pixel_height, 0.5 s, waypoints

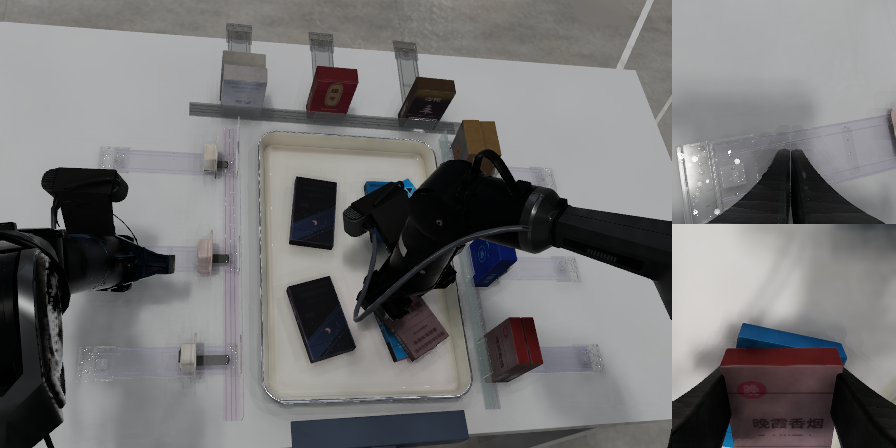R 225 687 275, 7 99 -9, 81 0 58, 49. L -93 701 305, 27 85 45, 96 -26 -8, 0. Camera 719, 19 87 46, 98 -21 0

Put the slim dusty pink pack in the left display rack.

R394257074521497512495 L133258017500500500500
